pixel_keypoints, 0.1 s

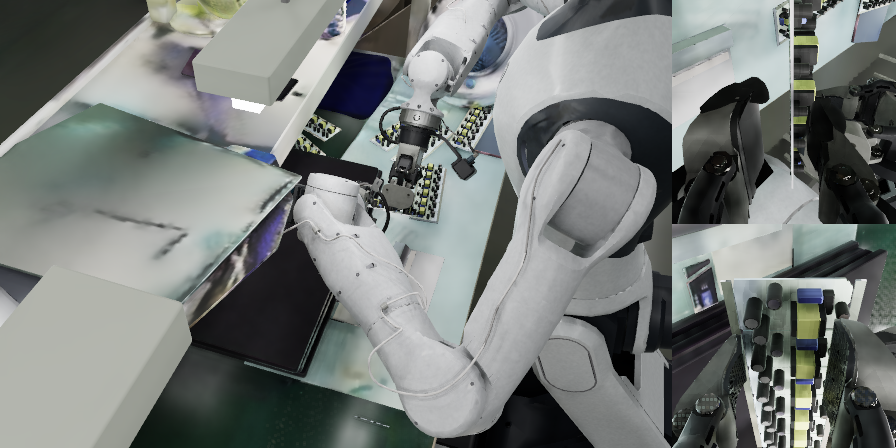R 117 -35 1236, -22 97 10, -25 4 -97, 43. L 50 -29 1202, 25 -4 97, 21 -97 -10, 20. Camera 1044, 0 -70 -72

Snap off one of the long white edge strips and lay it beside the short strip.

R577378500563471483561472517 L514476505531457505525493505
